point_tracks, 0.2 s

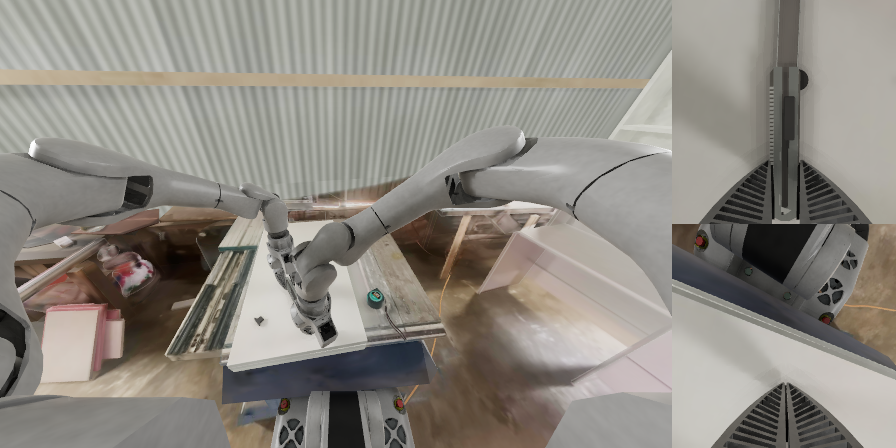R -77 329 595, -10 73 67, -86 28 -43, 0. L -180 232 739, 1 84 55, -85 29 -43, 23. Base. Camera 674, 0 -84 -55
0: (311.9, 314.0, 0.514)
1: (314.2, 328.4, 0.599)
2: (308.3, 331.8, 0.591)
10: (284.3, 261.5, 0.673)
11: (283.8, 286.7, 0.730)
12: (294.5, 282.0, 0.748)
base: (0.000, 0.000, 0.000)

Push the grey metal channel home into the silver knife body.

0: (311.9, 313.0, 0.517)
1: (314.2, 327.4, 0.602)
2: (308.3, 330.8, 0.594)
10: (284.4, 261.5, 0.674)
11: (284.7, 286.3, 0.731)
12: (293.7, 282.3, 0.747)
base: (0.000, 0.000, 0.001)
